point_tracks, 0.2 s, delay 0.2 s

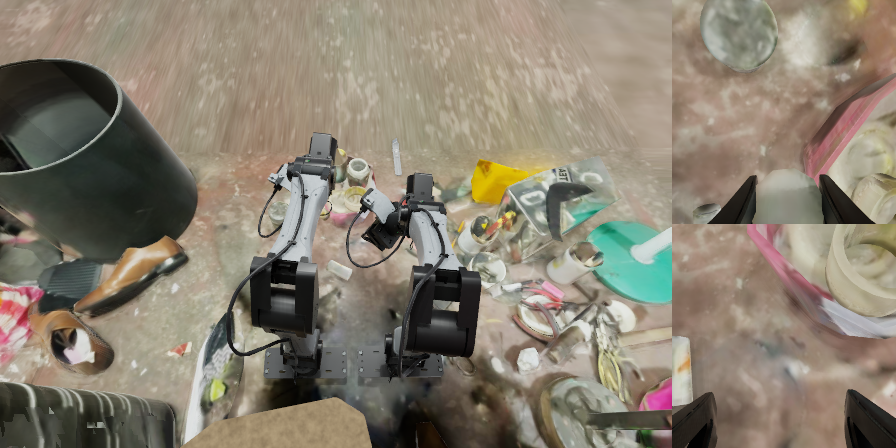R 94 10 908, -49 9 87, 59 -70 41, 64. L -67 -53 882, -18 16 97, 49 -84 23, 29. Camera 923, -2 -49 -87
0: (402.8, 223.5, 0.804)
1: (363.4, 239.4, 0.891)
2: (381.1, 216.5, 0.925)
10: (315.1, 191.1, 0.766)
11: (314.1, 195.0, 0.888)
12: (304.2, 211.1, 0.877)

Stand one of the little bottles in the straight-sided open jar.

0: (402.3, 244.2, 0.806)
1: (360.3, 256.7, 0.886)
2: (376.1, 231.9, 0.921)
10: (324.2, 169.1, 0.758)
11: (317.0, 169.1, 0.876)
12: (307.1, 178.9, 0.870)
